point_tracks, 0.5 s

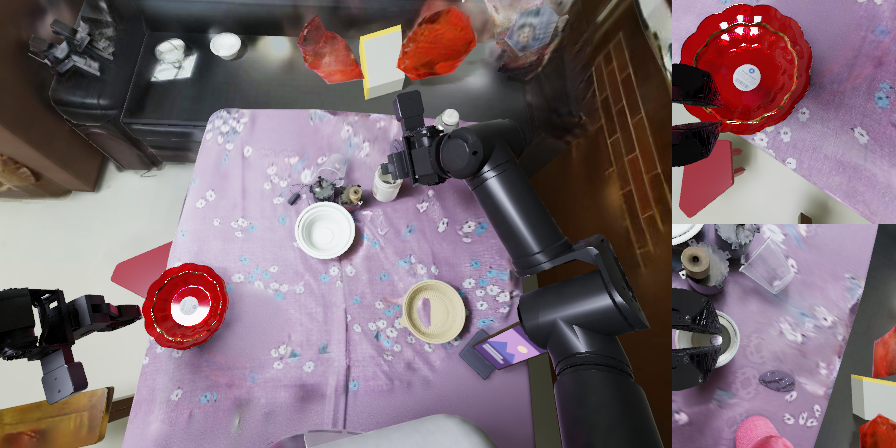R 138 -140 849, -11 -10 99, 97 -24 8, 11. L -435 204 745, 15 26 95, -89 45 2, 12. Camera 887, 0 -33 -94
0: (406.9, 163.9, 0.730)
1: (385.8, 168.8, 0.848)
2: (397.7, 166.0, 0.850)
10: (88.4, 318.2, 0.631)
11: (128.4, 321.3, 0.746)
12: (141.4, 314.7, 0.745)

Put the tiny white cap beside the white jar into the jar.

0: (404.5, 168.8, 0.749)
1: (386.2, 172.7, 0.867)
2: (393.8, 170.9, 0.868)
10: (88.5, 318.1, 0.631)
11: (128.5, 321.2, 0.746)
12: (141.5, 314.6, 0.745)
